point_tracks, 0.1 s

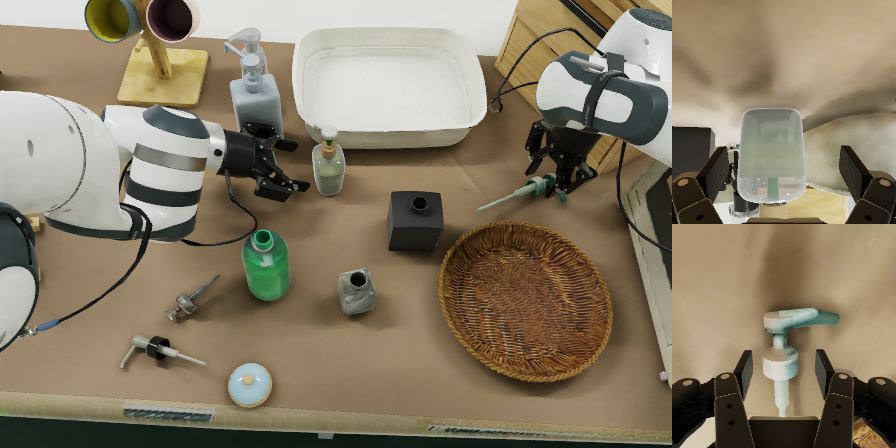R 375 -77 1023, -15 58 80, 46 76 -46, 55. L -60 -101 998, 79 9 60, -26 -84 47, 87. Camera 851, 4 -52 -86
0: (573.1, 135.9, 0.927)
1: (528.4, 167.4, 1.040)
2: (554.4, 197.2, 1.006)
10: (241.9, 156.0, 0.926)
11: (295.3, 143.9, 1.024)
12: (309.3, 191.5, 0.973)

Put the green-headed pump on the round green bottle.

0: (570.7, 141.1, 0.932)
1: (526.4, 170.9, 1.047)
2: (552.6, 200.5, 1.014)
10: (218.4, 162.6, 0.896)
11: (278.2, 154.0, 0.992)
12: (287.0, 204.0, 0.939)
